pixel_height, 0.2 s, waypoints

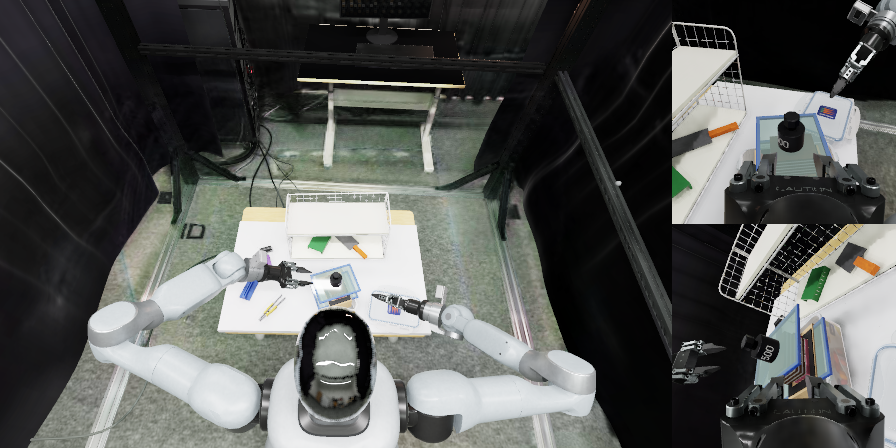R 157 1250 551, -82 38 43, 49 85 18, 25. L -76 1200 596, 82 56 16, 19 0 -98, 42. Camera 1406, 1 82 57, 100 -1 0

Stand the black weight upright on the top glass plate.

R375296156500500500501 L304277213500499501501
